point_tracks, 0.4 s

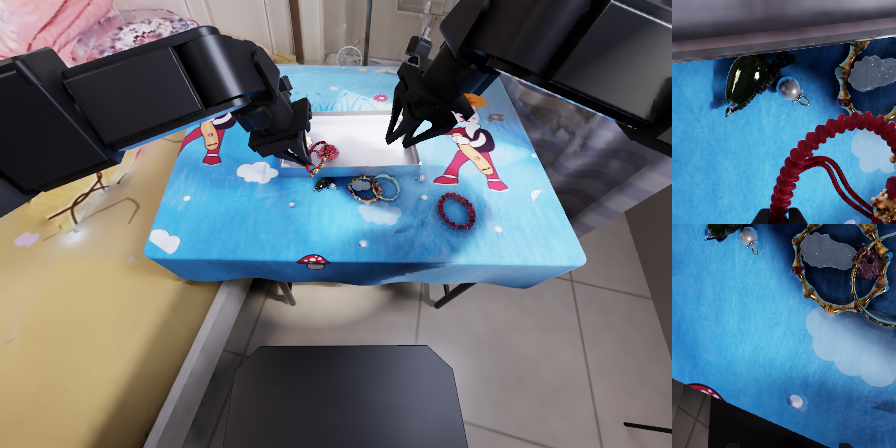R 99 -133 423, -40 48 78, 90 6 42, 30. L -55 -117 488, 39 45 81, 92 -21 -33, 6. Base. Camera 469, 0 -50 -87
0: (457.1, 66.4, 0.329)
1: (386.3, 135.1, 0.412)
2: (412.1, 141.4, 0.434)
10: (265.6, 105.9, 0.391)
11: (312.0, 157.0, 0.484)
12: (299.2, 161.2, 0.492)
base: (0.000, 0.000, 0.000)

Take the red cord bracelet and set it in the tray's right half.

0: (434.6, 63.3, 0.331)
1: (362.0, 125.0, 0.411)
2: (387.3, 136.5, 0.433)
10: (270.7, 110.4, 0.394)
11: (322.3, 157.6, 0.479)
12: (313.1, 161.9, 0.488)
